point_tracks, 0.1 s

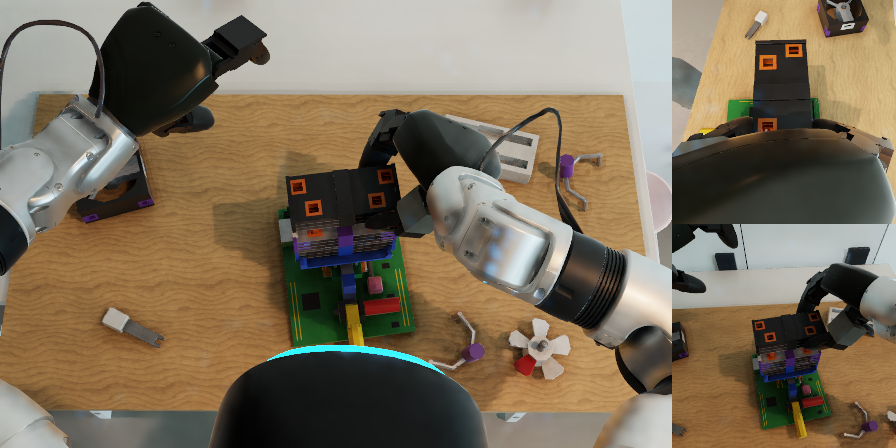R 34 -26 769, -66 36 66, -11 -92 38, 43, tips -31 58 136, -32 108 128, -56 40 57. L -89 -117 735, 44 -4 90, 65 -68 -34, 60, tips 8 48 133, 8 118 137, 43 42 57. Camera 859, -1 -38 -92
0: (476.2, 137.8, 0.690)
1: (378.6, 226.6, 0.757)
2: (369.5, 163.4, 0.781)
3: (-0.031, 0.058, 0.136)
4: (-0.032, 0.108, 0.128)
5: (-0.056, 0.040, 0.057)
10: (143.3, 70.0, 0.628)
11: (261.5, 52.8, 0.722)
12: (204.9, 121.0, 0.749)
13: (0.008, 0.048, 0.133)
14: (0.008, 0.118, 0.137)
15: (0.043, 0.042, 0.057)

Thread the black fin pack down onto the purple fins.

0: (475.5, 141.2, 0.696)
1: (375.7, 206.8, 0.772)
2: (372.9, 186.8, 0.780)
10: (143.4, 70.2, 0.628)
11: (263.8, 50.4, 0.721)
12: (203.1, 123.6, 0.750)
